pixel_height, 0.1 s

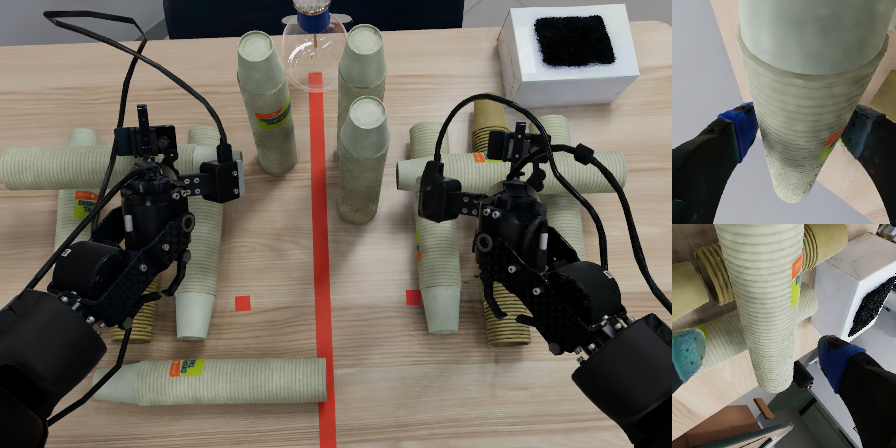R 202 700 274, 25 80 55, 5 -58 81, 71. L -221 707 298, -30 76 57, 2 60 -80, 51. Camera 818, 0 95 31, 100 0 0

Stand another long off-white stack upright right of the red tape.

R518182117500500489499 L146165114502500501489
